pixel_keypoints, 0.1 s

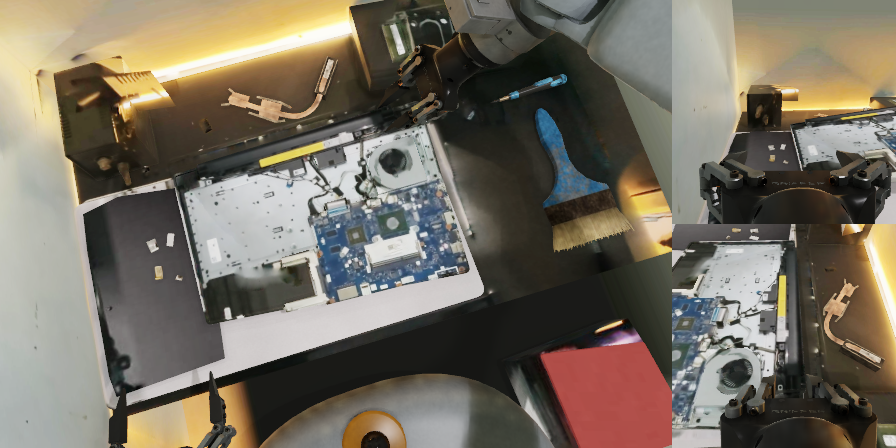R 73 -152 728, -53 32 78, -27 -94 20, 35. L -199 184 601, -18 -85 49, 98 -19 2, 102. Camera 749, -1 -23 -97

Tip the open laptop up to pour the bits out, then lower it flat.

R611292553552367541548349532
